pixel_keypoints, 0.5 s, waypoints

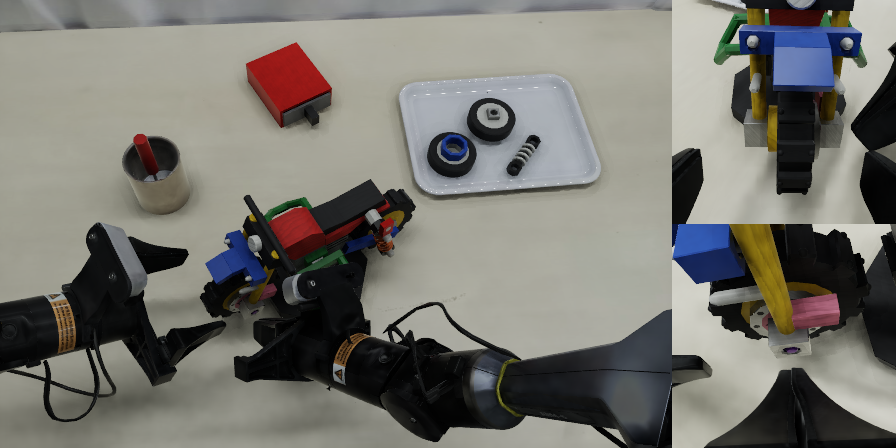R -76 115 688, -69 -10 71, 72 -13 68, 0. L -154 73 677, 72 -12 69, 51 77 -39, 89. Camera 737, 4 -47 -88

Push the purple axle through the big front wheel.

R501686506418648505432641505 L245645495380673493335544497
